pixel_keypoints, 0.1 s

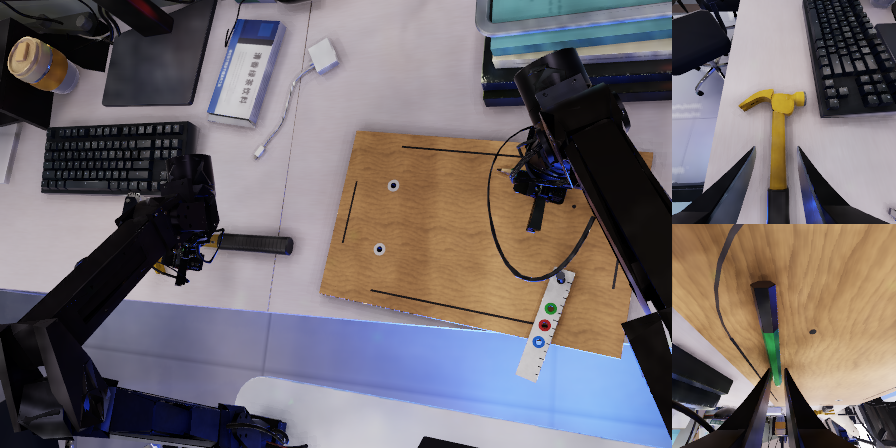R 258 -63 796, 9 13 99, -29 95 -10, 15. L -244 18 995, -33 12 94, 15 -97 17, 46. Camera 830, -42 -23 -88

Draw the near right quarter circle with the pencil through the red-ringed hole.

R721394501700416500695438502 L360516472366487477350549480
